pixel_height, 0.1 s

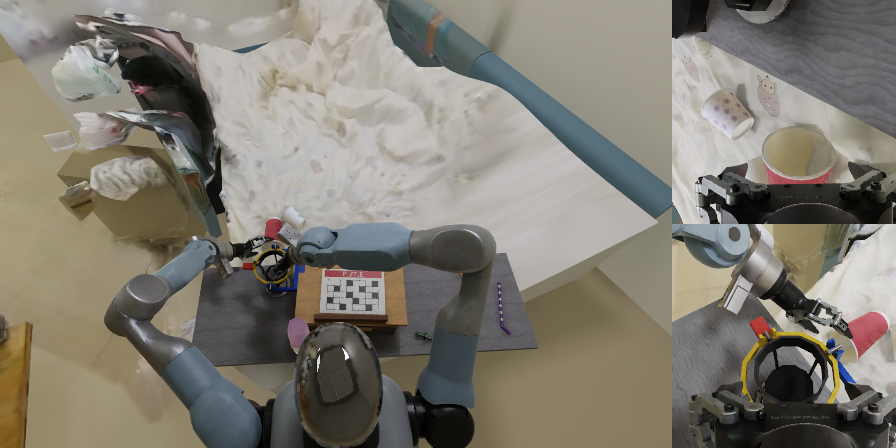R -200 1039 557, -48 83 30, 52 -1 85, 103. L -287 1231 727, 56 66 50, -69 71 -16, 103. Camera 1296, -1 83 56, 100 2 0

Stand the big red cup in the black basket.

R278262257500500500501 L269246051500503500501
